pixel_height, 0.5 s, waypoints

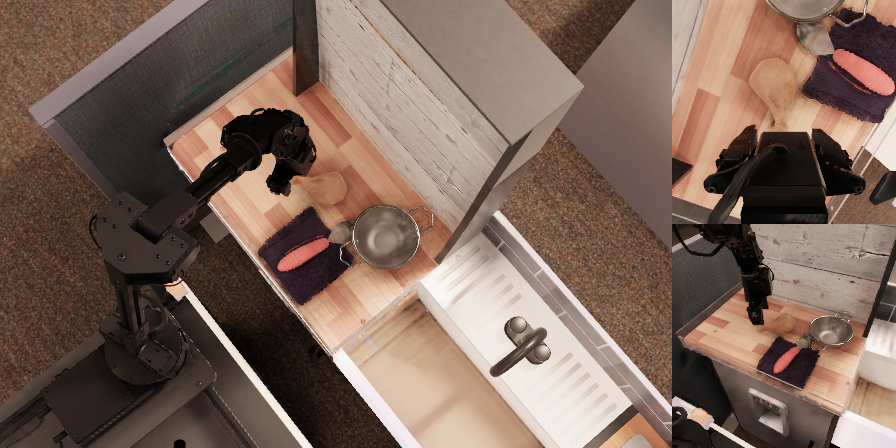R -64 1192 370, 7 100 -6, -45 -3 -89, 51. Camera 1255, 0 97 24, 100 0 0

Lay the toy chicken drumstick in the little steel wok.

R302177017502506499500
